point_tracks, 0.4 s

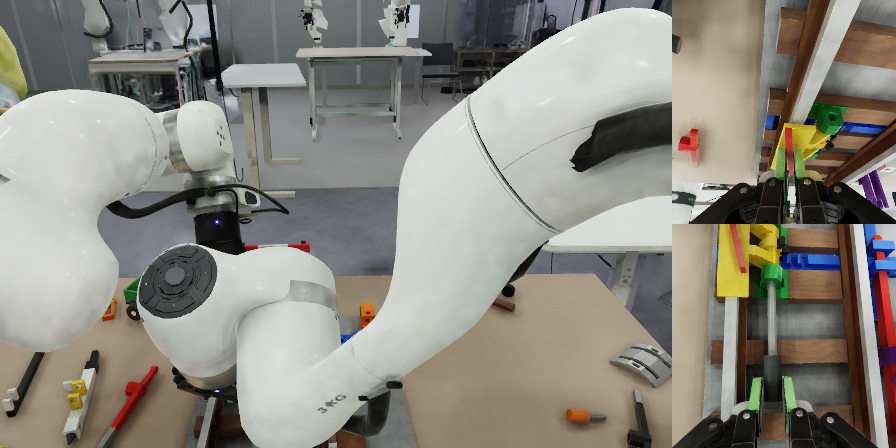R -135 238 697, -1 55 83, 100 -4 4, 16. L -180 144 824, 15 99 -6, 96 -13 25, 5. Camera 557, -1 -90 -43
0: (225.3, 366.2, 0.597)
1: (227.3, 393.6, 0.696)
2: (252.9, 392.2, 0.698)
10: (218.4, 239.4, 0.832)
11: (235.6, 309.3, 0.827)
12: (220.4, 311.9, 0.821)

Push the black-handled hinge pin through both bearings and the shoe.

0: (228.3, 354.9, 0.616)
1: (235.3, 382.8, 0.716)
2: (249.2, 382.1, 0.716)
10: (218.2, 239.4, 0.832)
11: (234.0, 309.5, 0.827)
12: (221.8, 311.6, 0.822)
